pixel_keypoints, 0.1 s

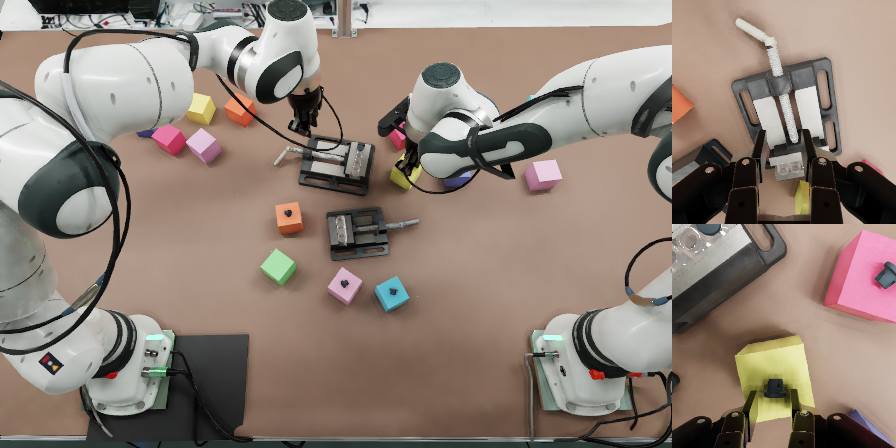R 201 -148 1085, 2 36 93, 71 -66 25, 30. L -65 -239 1025, 5 36 93, 43 -85 31, 31. Camera 1035, -1 -36 -93

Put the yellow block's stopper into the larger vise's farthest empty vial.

R583378497568426496583405498 L468311500478347499471367501
